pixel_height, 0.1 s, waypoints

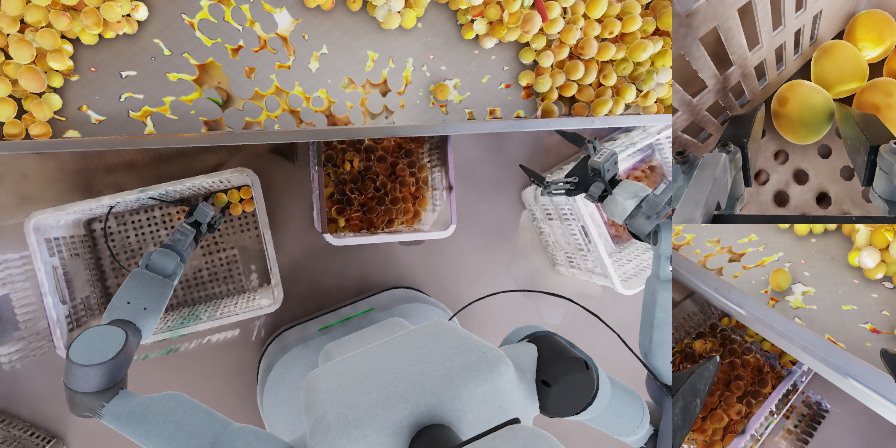R 521 787 143, -54 59 60, 73 -3 68, 101. L -153 1288 57, 38 71 59, 84 0 -53, 45. Camera 1318, 15 99 -1, 99 -15 0

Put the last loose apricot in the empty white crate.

L214207084501500500501
